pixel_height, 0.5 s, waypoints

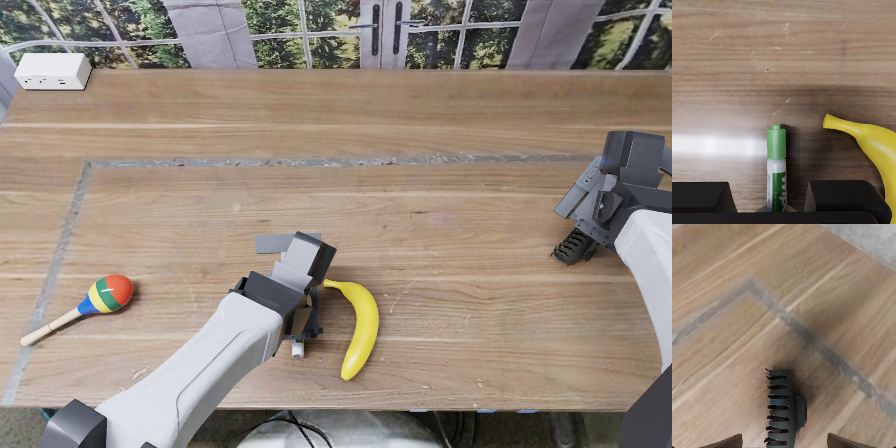R 407 670 376, 47 75 47, 71 -1 -70, 73. L -66 746 239, -1 92 40, 100 0 4, 14. Camera 765, 0 87 50, 100 1 0

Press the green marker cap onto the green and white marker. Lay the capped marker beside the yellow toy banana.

R592230095500501500501 L297329019500499499527
